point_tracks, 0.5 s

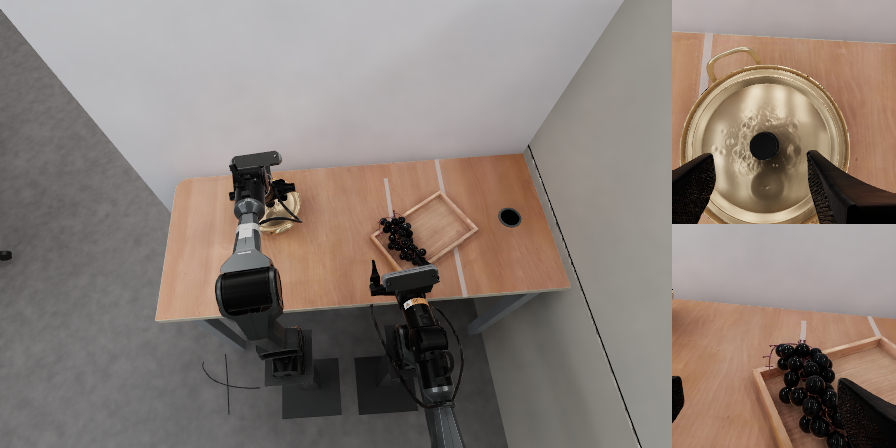R 144 90 923, -17 -66 73, 98 -19 6, 100. L -181 -75 1001, -3 5 100, 99 -15 4, 61. Camera 995, -2 -46 -89
0: (411.3, 301.5, 0.836)
1: (371.5, 266.2, 0.920)
2: (419.7, 256.5, 0.927)
10: (259.2, 188.7, 0.881)
11: (282.1, 193.1, 1.003)
12: (251.5, 197.6, 0.999)

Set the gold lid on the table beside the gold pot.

10: (258.2, 185.3, 0.891)
11: (280.7, 191.8, 1.012)
12: (250.5, 196.0, 1.008)
